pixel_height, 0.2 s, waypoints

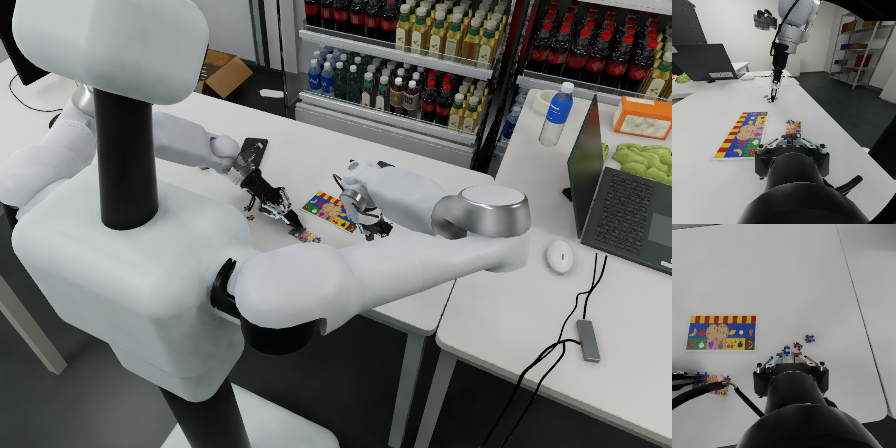R 102 963 875, 14 97 22, 84 1 -55, 22. L -99 968 945, 71 50 -50, -58 0 -81, 8. Camera 978, 0 71 70, 100 0 0

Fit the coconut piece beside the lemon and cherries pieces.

R376246010500500500501 L299227009500500500499
